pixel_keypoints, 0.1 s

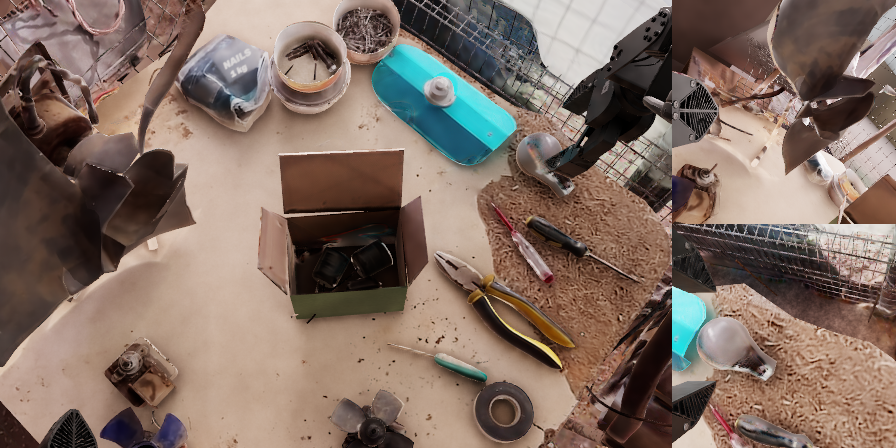R 286 -104 843, -18 20 96, -36 90 -25, 79. L -256 194 638, -20 -78 59, 72 28 63, 0. Camera 831, 0 -36 -93

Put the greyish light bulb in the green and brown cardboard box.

R778327501734327502712432501 L230917500
